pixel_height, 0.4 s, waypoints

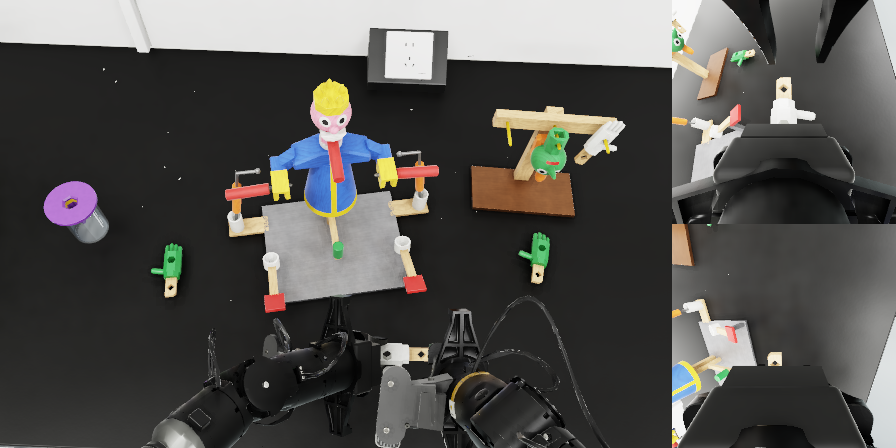R 130 684 179, -7 87 49, -2 49 -87, 35. L 60 724 214, 65 66 38, 0 50 -87, 25. Camera 824, 1 87 49, 100 -1 0

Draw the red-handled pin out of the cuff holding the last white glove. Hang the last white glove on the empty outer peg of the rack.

R439373141500500500501 L379365098492503497475
